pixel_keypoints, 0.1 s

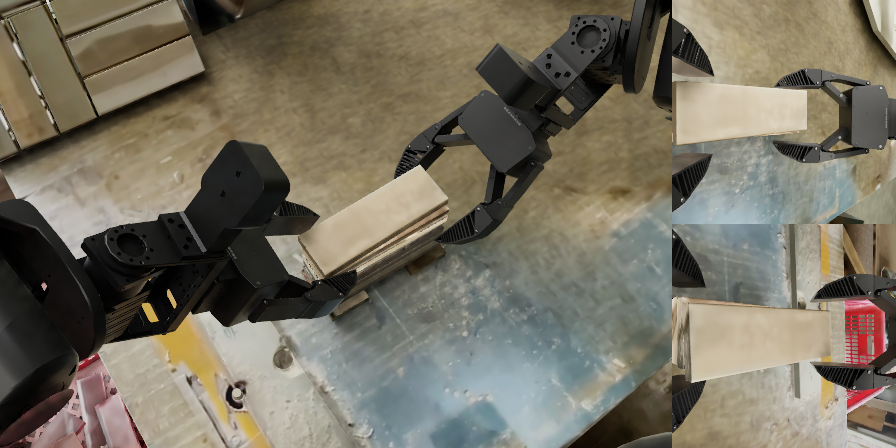R 90 -10 678, -65 65 40, -53 -76 38, 70. L -7 27 619, 65 -7 76, 53 76 -38, 65. Camera 670, 0 -45 -89

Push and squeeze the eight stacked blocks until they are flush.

R673353476613528475561426480 L398563500509577508476505493
